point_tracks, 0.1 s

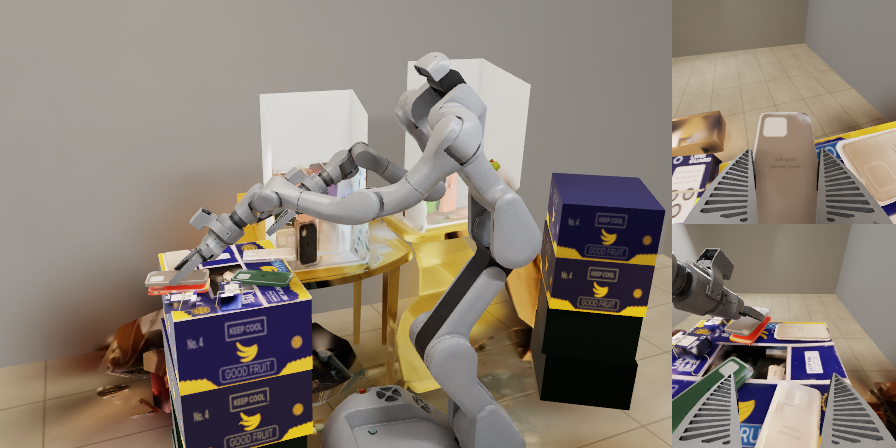R -234 6 2017, -78 61 -13, -39 -31 87, 119. L -467 147 1829, -75 64 16, -9 -34 94, 84. Base. Camera 815, 0 -94 -34
0: (293.1, 203.3, 2.033)
1: (270.2, 232.8, 1.957)
2: (257.8, 219.3, 2.078)
10: (206.0, 248.0, 1.810)
11: (179.4, 267.0, 1.877)
12: (174.1, 281.7, 1.780)
base: (0.000, 0.000, 0.000)

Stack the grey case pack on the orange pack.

0: (293.1, 203.3, 2.033)
1: (270.1, 232.8, 1.957)
2: (257.8, 219.3, 2.078)
10: (205.9, 248.3, 1.810)
11: (178.8, 267.9, 1.872)
12: (174.1, 281.0, 1.785)
